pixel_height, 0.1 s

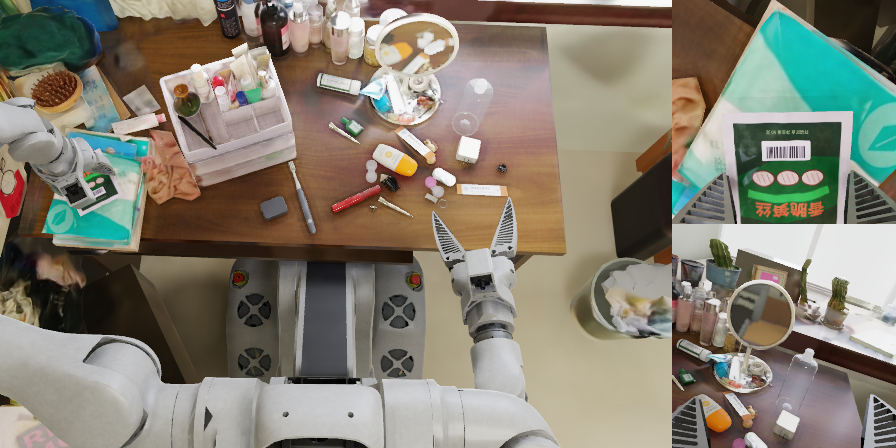R 254 1031 378, 2 34 94, 95 -30 9, 119. L -498 1201 503, -8 98 17, -87 1 -50, 89. Camera 1306, 1 95 32, 100 -1 0

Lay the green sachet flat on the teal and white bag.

L091189081499501501498
